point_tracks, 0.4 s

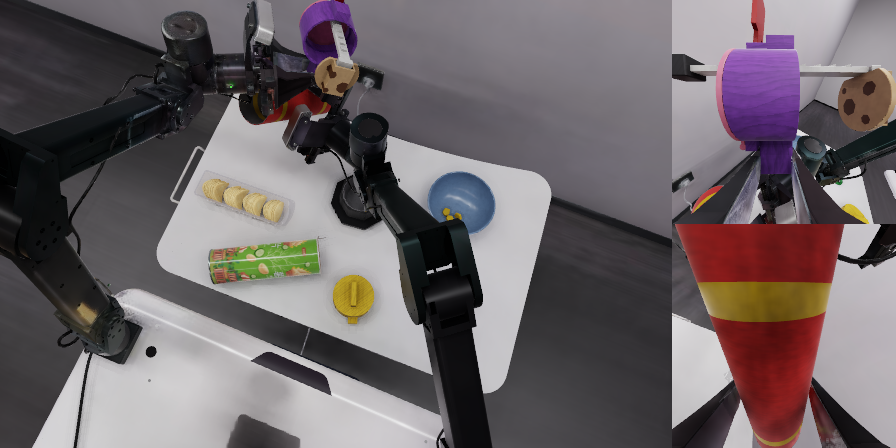R -67 -229 872, -70 -64 30, 43 -73 -53, 68. L -35 -234 712, 99 -9 13, 15 83 -54, 31. Camera 912, 0 -30 -95
0: (345.5, 139.2, 0.836)
1: (290.9, 121.2, 0.896)
2: (309.5, 80.4, 0.849)
10: (233.4, 74.4, 0.696)
11: (315.5, 81.6, 0.698)
12: (311.3, 59.7, 0.726)

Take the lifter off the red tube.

0: (319.4, 141.5, 0.857)
1: (269.2, 113.8, 0.898)
2: (283.7, 93.3, 0.887)
10: (233.0, 74.0, 0.694)
11: (314.0, 74.6, 0.703)
12: (312.5, 65.9, 0.714)
